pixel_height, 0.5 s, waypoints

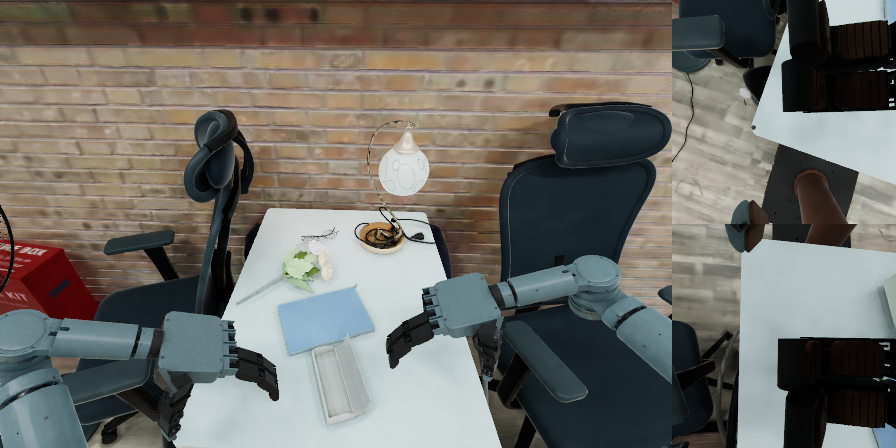R 217 552 344, 30 94 -16, 83 -34 -43, 144, tips -79 -42 124, -124 -202 93, -100 -217 87, -14 -81 61, 5 -92 53. L -216 554 263, -38 89 -24, 67 44 59, 146, tips -82 47 121, -118 210 87, -92 222 83, -12 82 61, 8 92 53. Base. Head 0 36. Camera 661, 0 58 82, 100 0 0

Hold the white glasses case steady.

R452359109500500500501t500500500i500499499m500499499r500500500 L207404107500500500501i500500500m500500499r500500500l500500500 B508500500
